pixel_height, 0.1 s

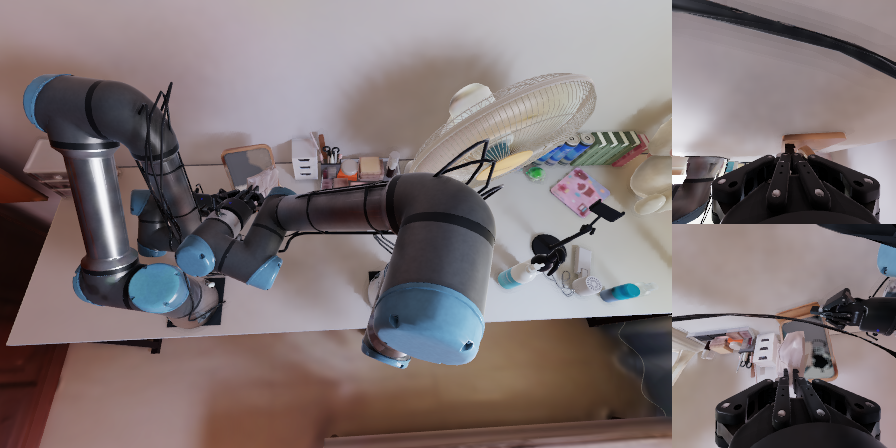R -211 730 436, 15 54 83, -98 0 18, 9. L -288 924 484, 82 52 23, -27 0 96, 0. Camera 950, 2 91 42, 100 -2 0

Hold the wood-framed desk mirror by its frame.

R254190220500500500491 L245207026500500500499
